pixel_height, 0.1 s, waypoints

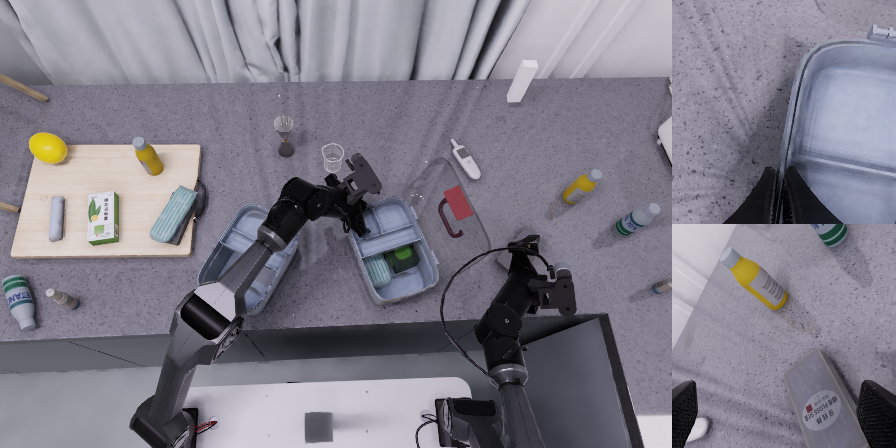R 428 884 297, 59 41 70, 34 67 -67, 86. L 92 924 422, 52 80 29, 48 0 -88, 5. Camera 1013, 3 92 38, 100 -4 0

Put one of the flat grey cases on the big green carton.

R512264059443460461499 L363207089500499500495
